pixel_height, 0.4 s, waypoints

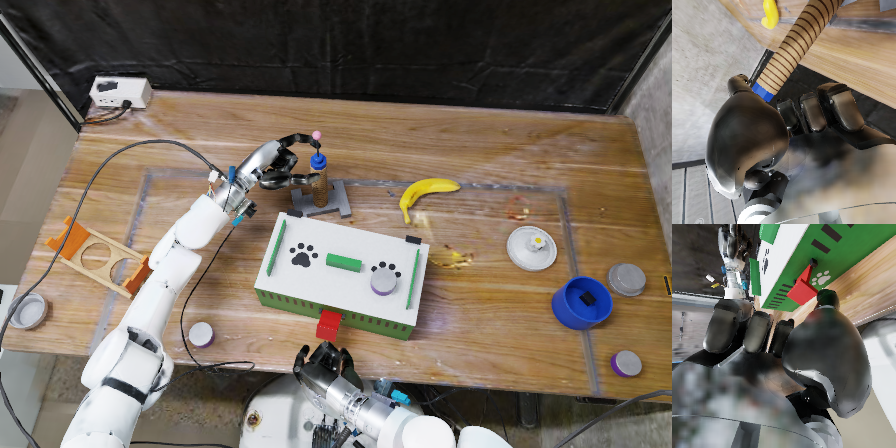R -19 933 212, 1 52 86, 99 10 -7, 58, tips -33 -128 242, -31 -197 243, -7 -144 142, 13 -146 137, 32 -150 128. L -45 857 584, 97 26 1, -1 0 100, 62, tips -39 134 234, -41 210 235, -12 153 144, 5 159 133, 24 162 123. Camera 1038, 0 89 46, 100 0 0

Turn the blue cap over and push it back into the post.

R326350105500500500503t500500500i500500500 L316163183501500500456t507516497i506481498
